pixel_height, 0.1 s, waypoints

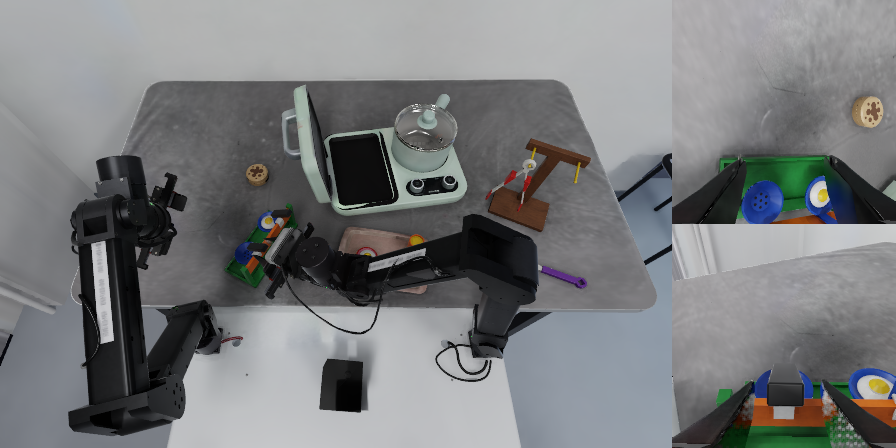R -164 723 340, -83 34 44, 47 0 88, 39. L -328 639 364, -9 87 49, 33 -44 84, 46. Camera 860, -1 87 49, 100 1 0

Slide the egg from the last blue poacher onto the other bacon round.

R267250147499500500501 L175221220501500500501
